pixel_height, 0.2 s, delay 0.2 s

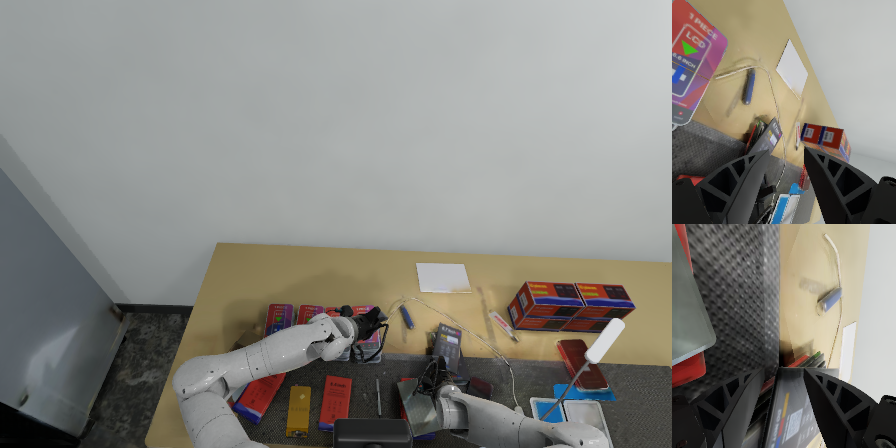R 375 1249 490, 2 60 80, 2 -80 60, 35. L 166 1022 532, 67 57 47, 46 -82 33, 39. Camera 1292, 2 74 68, 100 -2 0

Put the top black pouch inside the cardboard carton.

R435361051517500499487 L382321270500500500501
